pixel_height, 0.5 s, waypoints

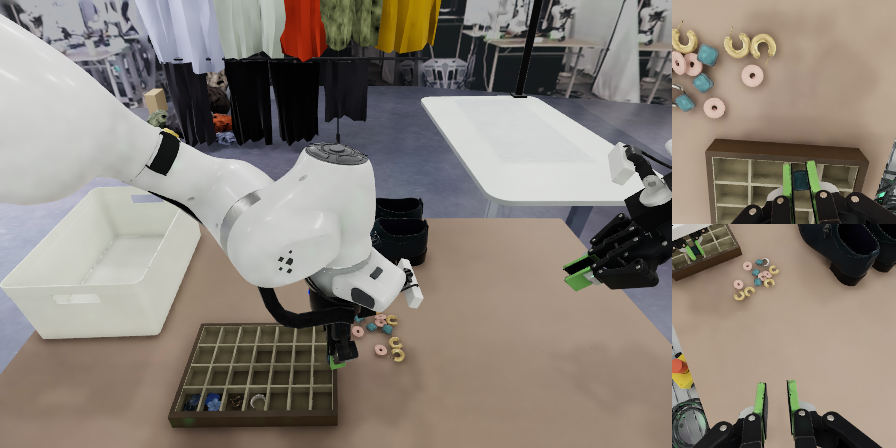R 343 370 405, -53 82 22, 38 0 92, 22. L -2 513 376, -1 100 -1, 25 -1 -97, 17. Camera 577, 0 57 82, 100 0 0

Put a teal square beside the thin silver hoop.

R577275206500499500499 L283385057500500499483
